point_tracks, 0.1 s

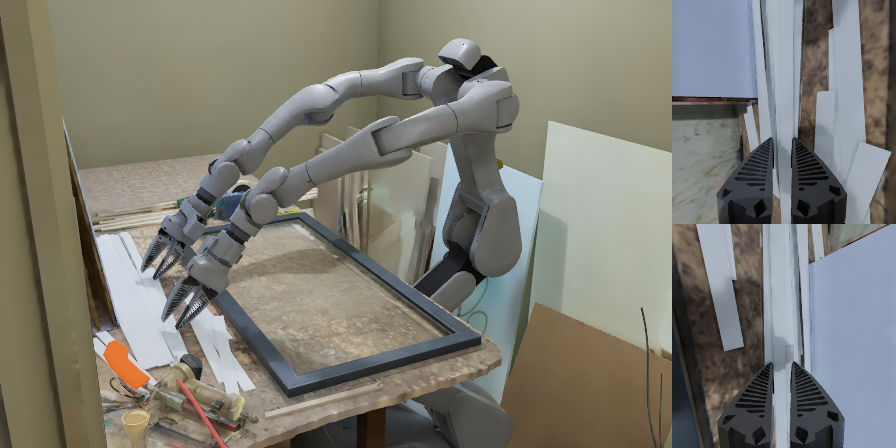R -502 126 1939, -60 80 1, -69 -51 -51, 32. L -380 223 1672, -60 80 1, 69 51 51, 32. Camera 816, 0 -94 -34
0: (177.1, 235.3, 1.938)
1: (158.3, 275.2, 1.952)
2: (142.7, 266.1, 1.926)
10: (204.1, 278.5, 1.671)
11: (182.3, 324.5, 1.685)
12: (164.3, 314.6, 1.658)

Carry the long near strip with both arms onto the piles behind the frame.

0: (177.6, 234.4, 1.938)
1: (158.8, 274.3, 1.952)
2: (143.0, 265.0, 1.926)
10: (204.7, 277.8, 1.670)
11: (182.7, 323.7, 1.684)
12: (164.9, 313.9, 1.658)
